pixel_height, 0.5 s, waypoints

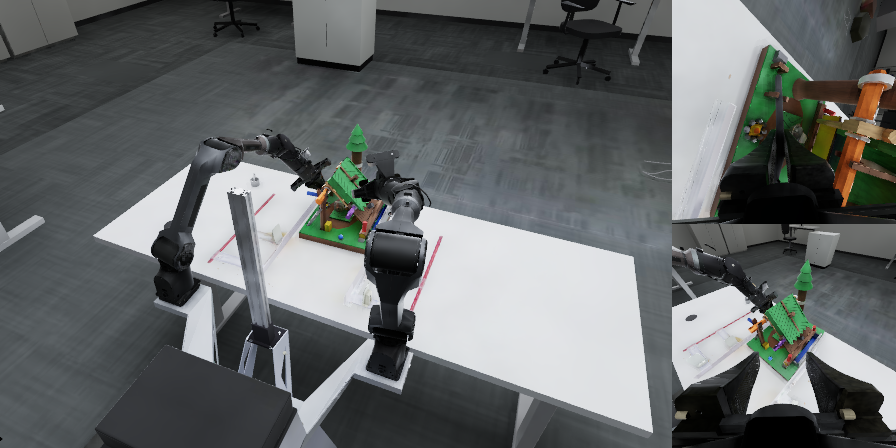R 94 645 964, -27 53 81, 95 -1 32, 60. L -46 834 1245, 62 78 9, 78 -62 5, 9. Camera 926, 0 62 78, 100 1 0

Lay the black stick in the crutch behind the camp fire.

R374187281500500500501 L325188085503500499491
